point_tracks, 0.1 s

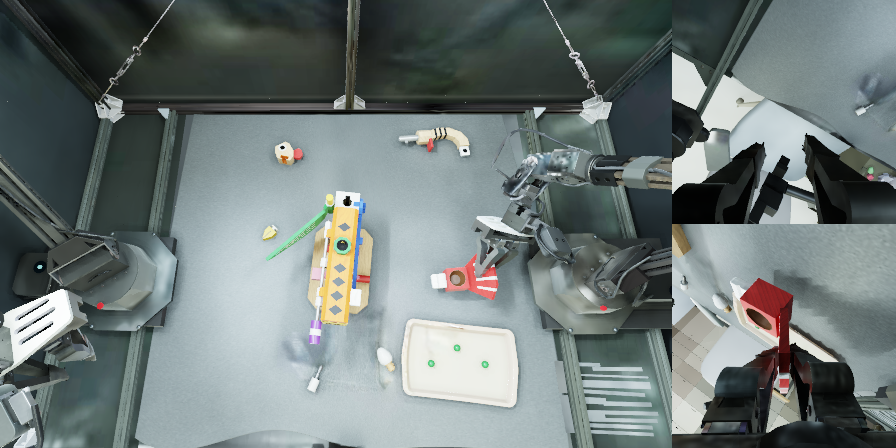R 282 92 758, -32 88 34, 84 11 53, 7. L -325 173 485, 18 55 82, 83 -54 18, 27. Camera 828, 0 -32 -95
0: (511.1, 216.5, 0.718)
1: (477.2, 271.4, 0.751)
2: (486.1, 272.0, 0.765)
10: (-15.4, 332.6, 0.387)
11: (91.1, 352.2, 0.489)
12: (55.3, 374.9, 0.481)

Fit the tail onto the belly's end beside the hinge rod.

0: (510.8, 214.8, 0.717)
1: (477.5, 269.7, 0.752)
2: (484.1, 270.3, 0.763)
10: (-15.6, 332.6, 0.386)
11: (91.4, 352.0, 0.489)
12: (54.8, 375.3, 0.480)
